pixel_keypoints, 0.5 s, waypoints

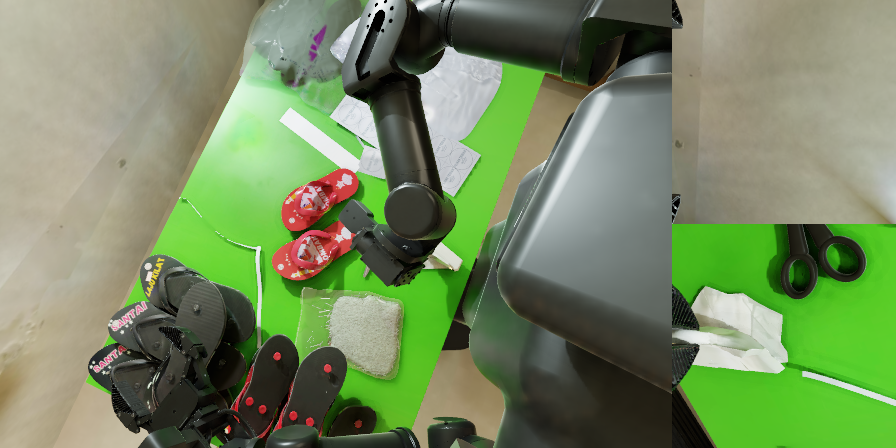R 190 62 734, 49 5 87, 58 -76 -29, 9. L -335 214 575, -76 -55 34, 61 -78 10, 105. Camera 810, 0 -15 -99

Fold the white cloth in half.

R560560530573563530588539516
